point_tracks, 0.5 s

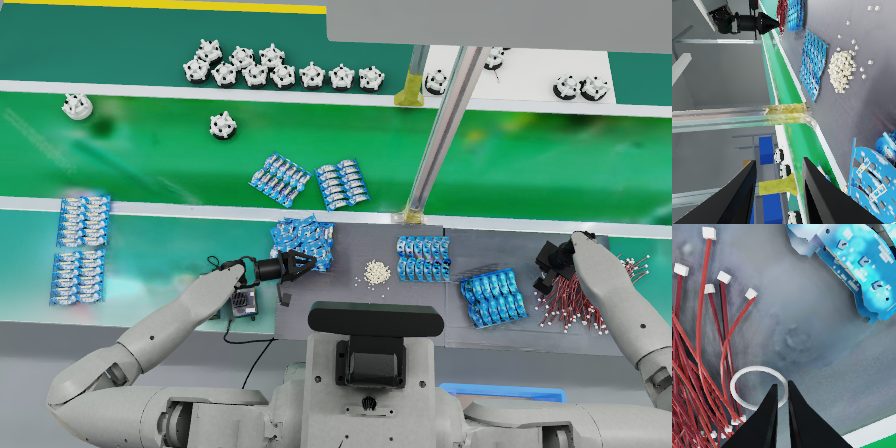R 604 129 1408, -1 35 94, -80 -56 20, 8. L -66 105 1325, 96 -13 24, -17 38 91, 33. Camera 1424, 0 -35 -94
0: (563.6, 256.8, 1.296)
1: (549.3, 271.6, 1.406)
2: (540.8, 266.1, 1.411)
10: (267.9, 269.6, 1.297)
11: (310.7, 265.7, 1.349)
12: (313.1, 259.6, 1.301)

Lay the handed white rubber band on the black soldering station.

0: (553.3, 255.0, 1.266)
1: (538.6, 270.0, 1.376)
2: (531.6, 265.4, 1.381)
10: (267.9, 269.6, 1.297)
11: (310.8, 265.4, 1.347)
12: (313.0, 260.0, 1.304)
